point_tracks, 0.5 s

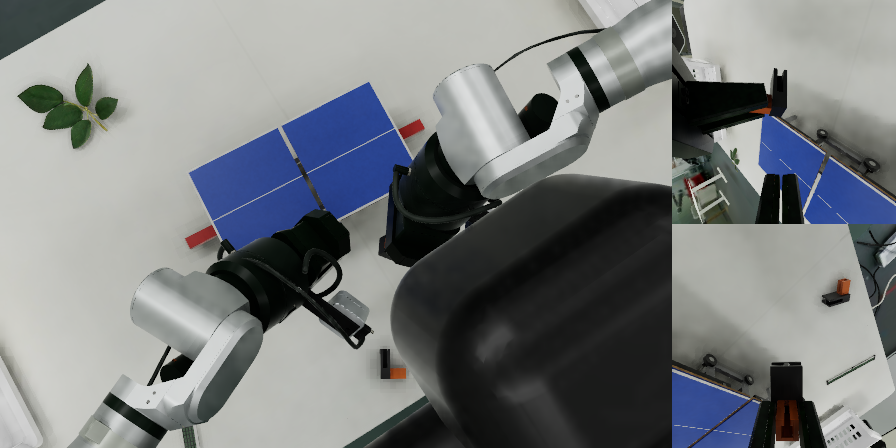R 72 19 1011, -31 44 84, -9 87 -49, 14. L -4 13 992, 54 -34 77, -54 56 63, 0. Camera 1167, 0 -16 -99
0: (436.3, 192.3, 0.910)
1: (396.3, 227.3, 1.019)
2: (394.7, 251.8, 1.003)
10: (271.8, 274.7, 0.900)
11: (328.0, 239.9, 0.998)
12: (337.1, 230.7, 0.986)

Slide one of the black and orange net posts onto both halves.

0: (431.0, 200.3, 0.909)
1: (390.7, 235.6, 1.017)
2: (392.3, 250.8, 1.009)
10: (264.5, 271.9, 0.908)
11: (323.6, 238.7, 1.005)
12: (331.0, 228.1, 0.992)
